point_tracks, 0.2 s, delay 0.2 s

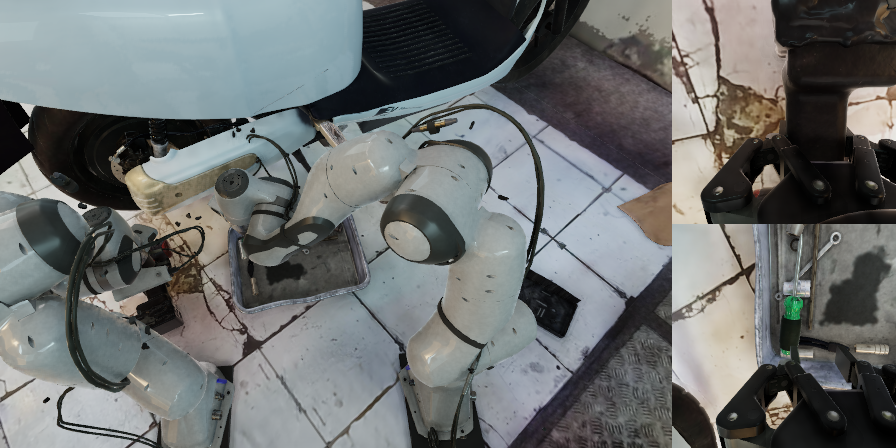R -226 37 1124, -5 35 94, 22 92 -33, 47. L -508 179 1144, 2 57 82, -89 38 -24, 57. Camera 1113, 0 -51 -86
0: (248.6, 222.1, 1.011)
1: (253.1, 226.1, 1.135)
2: (257.0, 248.6, 1.113)
10: (138.8, 266.8, 1.045)
11: (143.0, 293.0, 1.135)
12: (170.2, 281.7, 1.153)

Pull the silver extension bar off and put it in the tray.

0: (248.7, 222.1, 1.011)
1: (253.1, 226.1, 1.135)
2: (256.9, 248.5, 1.113)
10: (138.2, 257.0, 1.002)
11: (151.0, 282.3, 1.095)
12: (164.3, 276.9, 1.103)
